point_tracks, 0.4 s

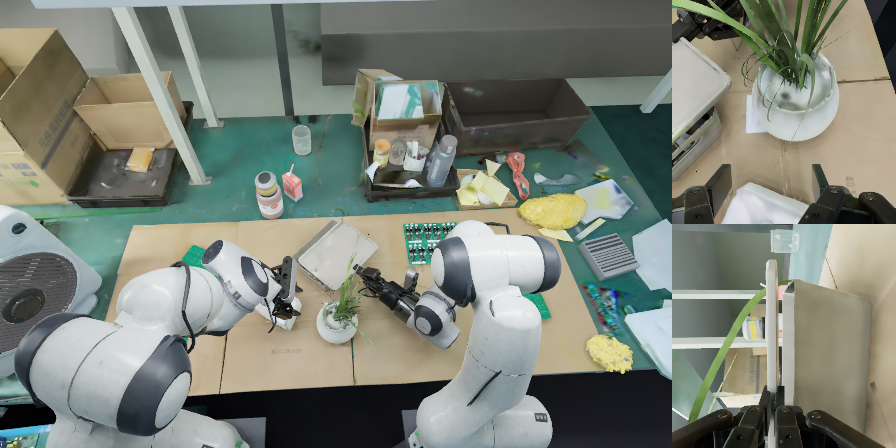R 70 146 1234, -73 -51 46, 7 61 79, 7. L -112 233 1142, 50 49 71, -2 83 -56, 70. Camera 1210, 0 -56 -83
0: (387.2, 291.3, 1.179)
1: (357.6, 267.2, 1.223)
2: (357.8, 271.5, 1.244)
10: (273.5, 287.2, 1.056)
11: (297.1, 316.9, 1.116)
12: (299.5, 288.5, 1.167)

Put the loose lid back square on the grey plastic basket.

0: (383.7, 291.8, 1.202)
1: (354.4, 268.2, 1.243)
2: (354.4, 271.3, 1.259)
10: (273.5, 287.2, 1.056)
11: (297.1, 317.0, 1.116)
12: (299.6, 288.4, 1.167)
